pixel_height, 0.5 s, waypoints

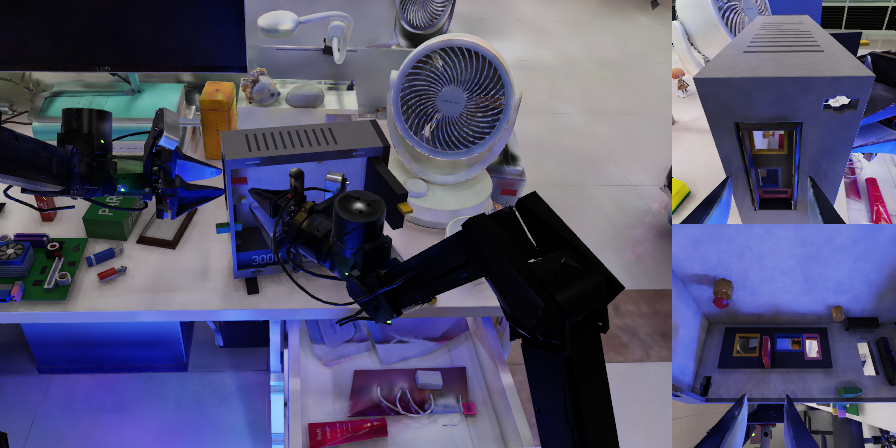R -83 522 676, -77 0 64, 0 100 -1, 21. L -146 527 723, 96 16 23, 23 -1 -97, 45. Camera 699, 3 64 77, 100 -5 0

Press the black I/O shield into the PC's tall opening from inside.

R269220178500500500501 L215182172500500500501
